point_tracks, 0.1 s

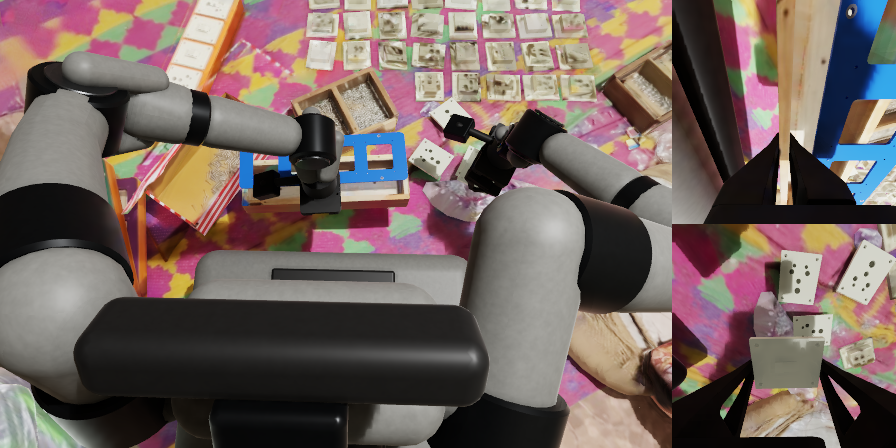R 281 -100 933, -9 23 97, 51 -82 24, 75. L -24 -41 887, 3 29 96, -3 -96 29, 10. Camera 986, -3 -30 -95
0: (510.2, 147.2, 0.817)
1: (472.2, 191.4, 0.922)
2: (493.8, 152.0, 0.945)
10: (318.2, 176.0, 0.772)
11: (322.5, 193.6, 0.891)
12: (322.9, 209.3, 0.883)

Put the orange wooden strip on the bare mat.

0: (510.1, 147.3, 0.817)
1: (473.3, 189.2, 0.923)
2: (492.5, 154.2, 0.944)
10: (330.3, 192.4, 0.812)
11: (333.1, 210.7, 0.929)
12: (332.7, 220.7, 0.923)
